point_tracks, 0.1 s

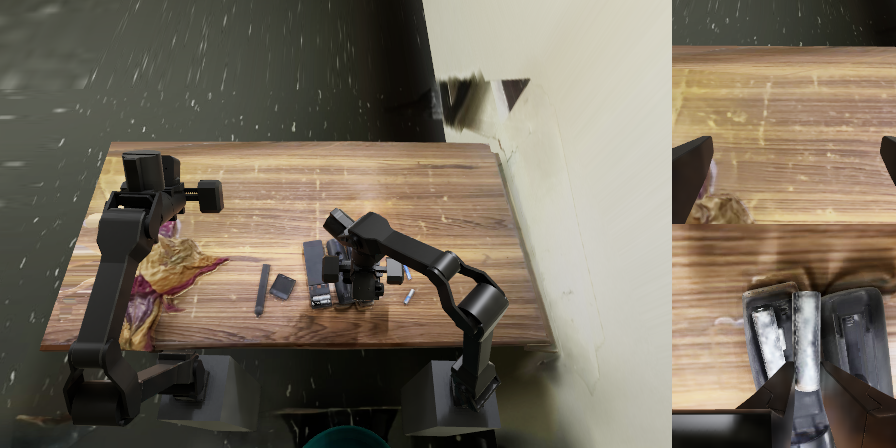R 61 144 975, -1 54 84, -100 -3 1, 11. L -314 -76 831, 0 -34 94, 100 0 0, 86. Camera 972, 1 -50 -86
0: (363.9, 259.6, 0.874)
1: (366.9, 282.4, 0.975)
2: (354.5, 282.1, 0.975)
10: (163.0, 204.6, 0.718)
11: (211.8, 187.9, 0.831)
12: (161.4, 187.9, 0.831)

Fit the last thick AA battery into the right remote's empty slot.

0: (362.9, 254.4, 0.881)
1: (364.1, 274.9, 0.985)
2: (356.2, 276.1, 0.984)
